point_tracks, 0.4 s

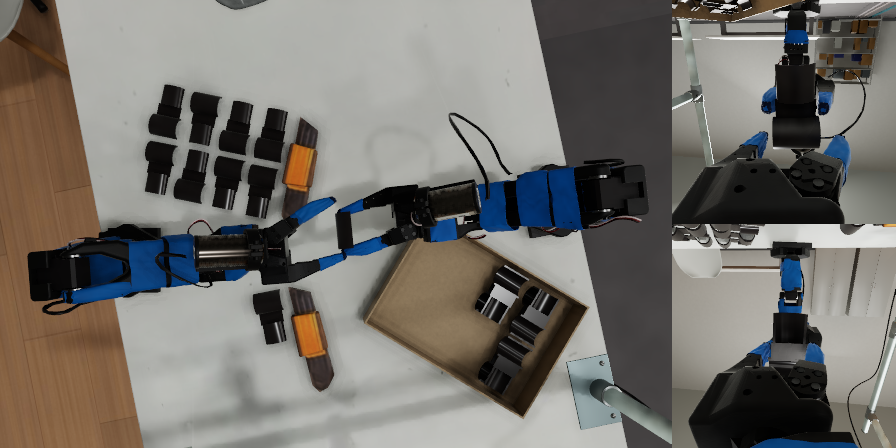R 16 4 559, -99 10 4, 10 100 -1, 40. L -1 20 533, 100 -9 -3, -9 -100 2, 57. Camera 710, -1 -2 -100
0: (446.7, 217.4, 0.554)
1: (346.2, 203.0, 0.560)
2: (351.1, 251.4, 0.559)
10: (233.9, 249.7, 0.537)
11: (332.4, 208.4, 0.534)
12: (338.0, 273.9, 0.533)

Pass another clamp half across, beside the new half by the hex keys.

0: (446.7, 217.5, 0.555)
1: (347.1, 212.0, 0.560)
2: (350.2, 242.6, 0.560)
10: (236.4, 246.6, 0.537)
11: (335.8, 220.2, 0.534)
12: (339.1, 252.0, 0.534)
